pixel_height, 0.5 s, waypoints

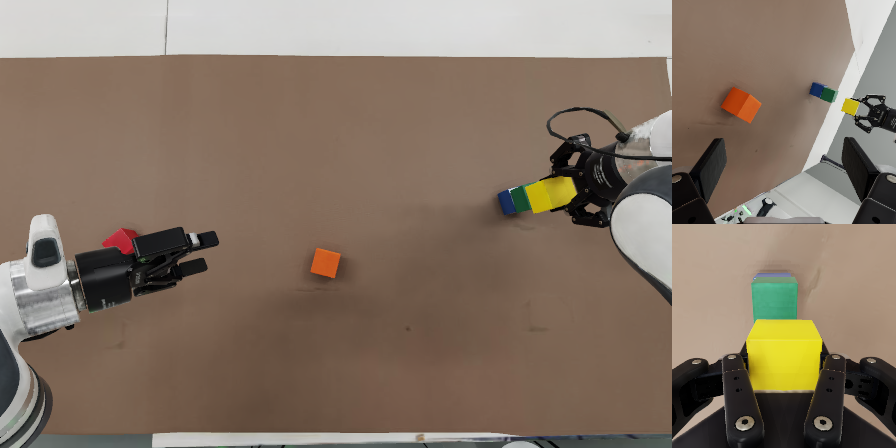R 370 588 122, -6 100 -3, 26 -1 -97, 49. L -182 535 22, 78 56 27, 45 -81 39, 87. Camera 752, 1 99 12, 100 -1 0

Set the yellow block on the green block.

R550190125503499493460 L210257213499502502501
